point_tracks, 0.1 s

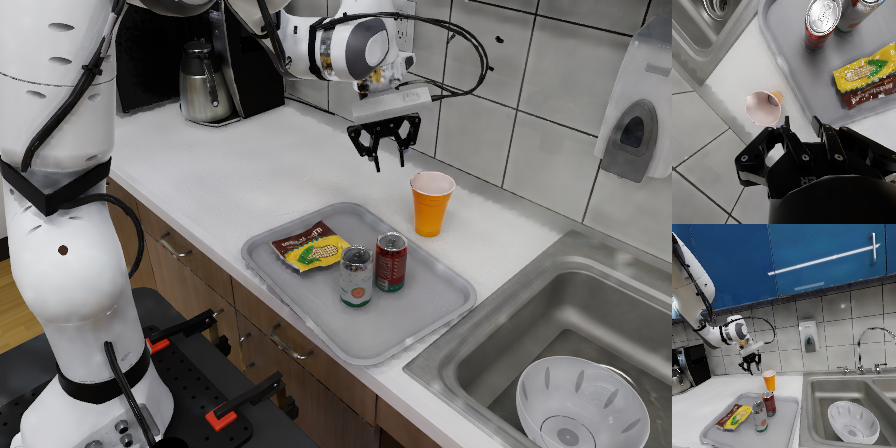R 104 -118 1118, 18 78 60, -98 22 1, 45. Camera 724, 0 -81 -58
0: (381.1, 108.0, 1.046)
1: (405.5, 159.7, 1.118)
2: (373.1, 167.0, 1.119)

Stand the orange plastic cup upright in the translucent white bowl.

0: (402.2, 115.4, 1.073)
1: (427.1, 167.2, 1.136)
2: (394.8, 172.7, 1.145)
